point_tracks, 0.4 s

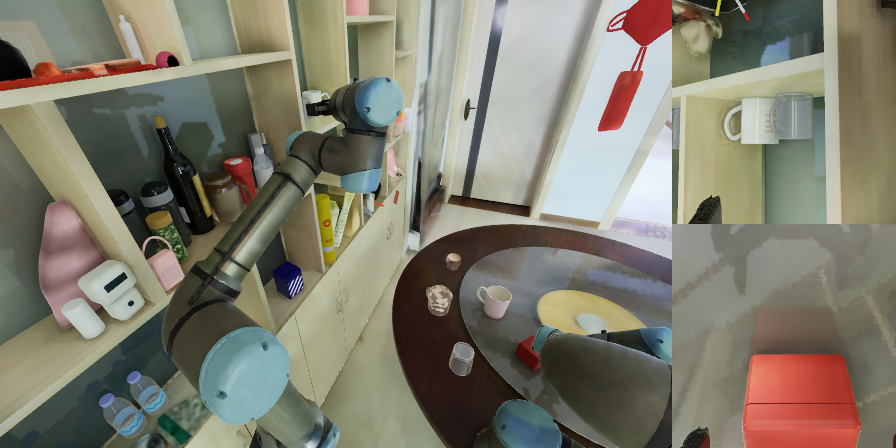R 658 396 875, -14 45 88, -91 29 -29, 88. L -13 -305 739, -29 -35 89, -95 23 -21, 87. Camera 977, -9 -83 -55
0: (586.4, 350.8, 0.769)
1: (562.6, 346.0, 0.891)
2: (538.3, 360.8, 0.859)
10: (345.6, 105.1, 0.632)
11: (310.9, 109.3, 0.728)
12: (350.3, 103.3, 0.751)

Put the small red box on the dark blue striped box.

0: (576.4, 349.8, 0.794)
1: (554.3, 345.3, 0.916)
2: (530.7, 359.9, 0.883)
10: (345.6, 105.1, 0.632)
11: (310.8, 109.3, 0.728)
12: (350.4, 103.3, 0.751)
